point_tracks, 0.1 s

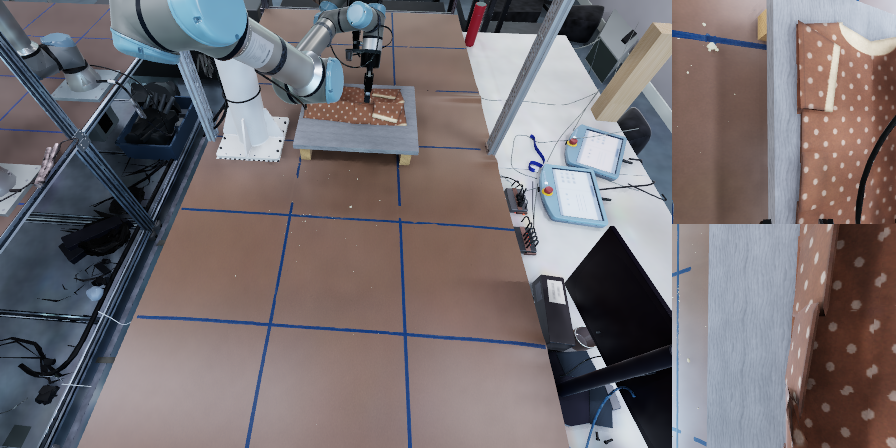R 122 -494 1354, -7 94 35, 6 -34 94, 12. L 84 -750 1462, -4 90 42, -8 42 -90, 36. Camera 1002, 0 -57 -82
0: (370.0, 66.1, 1.313)
1: (366.9, 99.3, 1.340)
2: (366.7, 99.3, 1.369)
10: (357.4, 15.9, 1.411)
11: (355.4, 48.2, 1.437)
12: (355.8, 48.8, 1.488)

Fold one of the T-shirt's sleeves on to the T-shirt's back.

0: (370.0, 65.6, 1.316)
1: (366.9, 98.8, 1.349)
2: (366.8, 98.8, 1.367)
10: (357.4, 15.8, 1.411)
11: (355.4, 48.2, 1.436)
12: (355.7, 48.8, 1.488)
